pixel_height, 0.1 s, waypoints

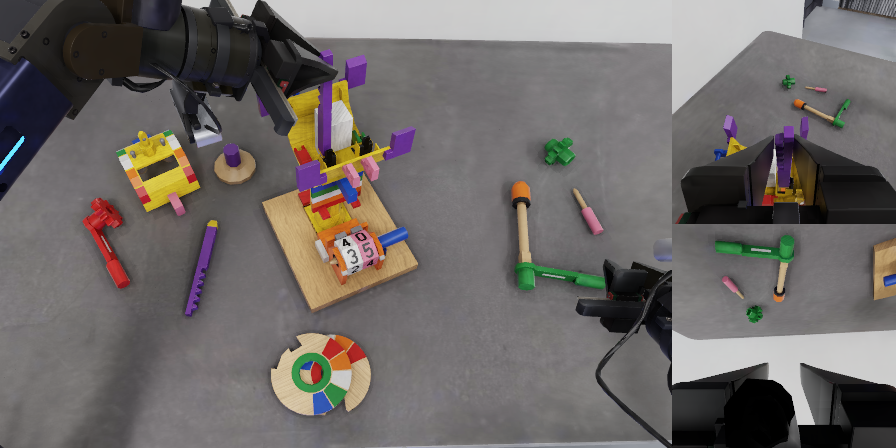R 311 468 225, 0 57 82, -100 -4 3, 28. L -6 339 375, 78 50 37, 43 -1 -90, 14. Camera 700, 2 86 51, 100 -2 0

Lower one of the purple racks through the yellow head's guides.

R625270232499500500501 L323070356500500500486
